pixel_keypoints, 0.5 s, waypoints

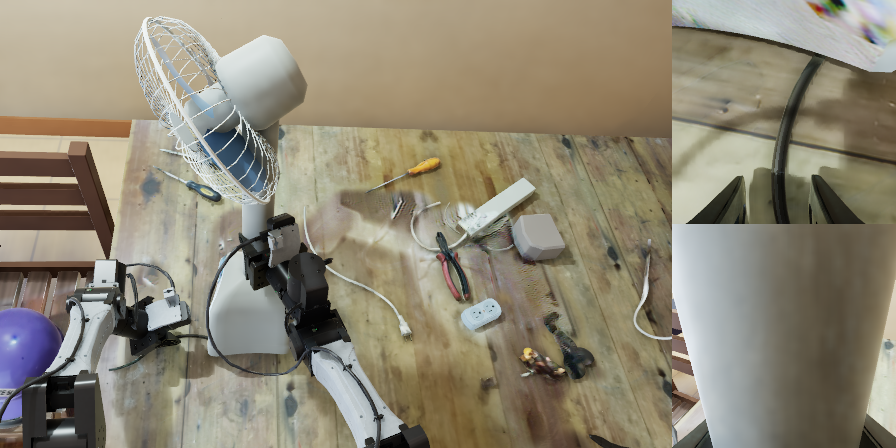R -140 19 1018, -53 -66 54, 84 -32 43, 54. L -335 225 1175, 49 34 81, 29 81 -51, 31. Camera 1152, 13 -56 -81

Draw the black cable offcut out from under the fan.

R454588500407524503437508497 L295658517341688517337659514
